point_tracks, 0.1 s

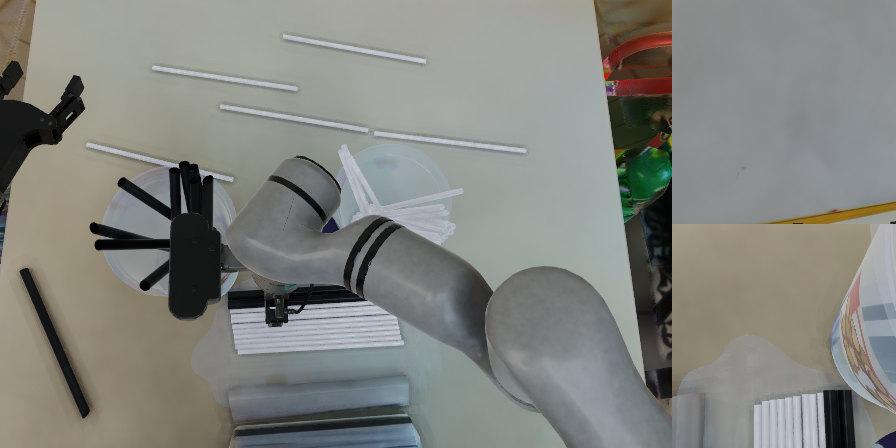R -75 84 827, -12 29 95, -6 -96 29, 43. L -307 -146 718, 25 -82 52, 97 24 -8, 64. Camera 849, 0 -29 -96
0: (278.0, 271.0, 0.714)
1: (274.6, 319.9, 0.818)
2: (272.7, 268.4, 0.836)
10: (-17.5, 173.9, 0.656)
11: (79.4, 93.3, 0.715)
12: (4.3, 75.3, 0.722)

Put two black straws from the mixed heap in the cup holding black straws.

0: (278.9, 270.5, 0.715)
1: (275.4, 316.5, 0.820)
2: (273.8, 270.6, 0.836)
